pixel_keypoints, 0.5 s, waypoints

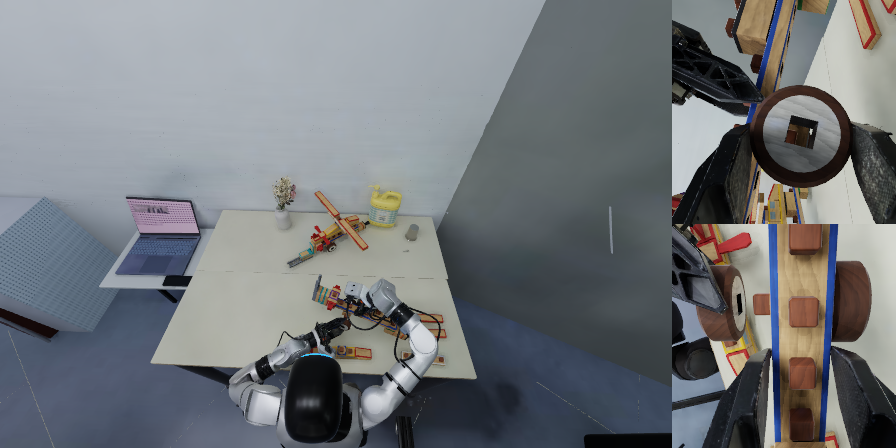R 75 300 891, -41 58 70, 31 -63 71, 31. L 24 351 886, 89 -31 34, 1 76 65, 52. Camera 1066, -1 -65 -76

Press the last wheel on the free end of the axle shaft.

R539607500520630513522624488 L475671502508650483507643513
